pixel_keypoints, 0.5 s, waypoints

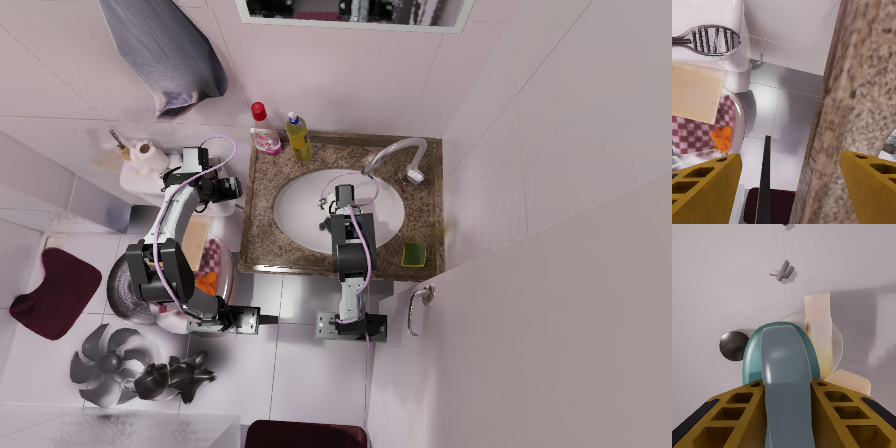R 4 -4 1222, -16 6 99, 80 -57 17, 27. L -340 -94 1078, 7 -1 100, 98 -21 -7, 72. Camera 1248, 0 -26 -97

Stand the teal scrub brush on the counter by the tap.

R512495395506496410512492404 L398468450433484446405459460
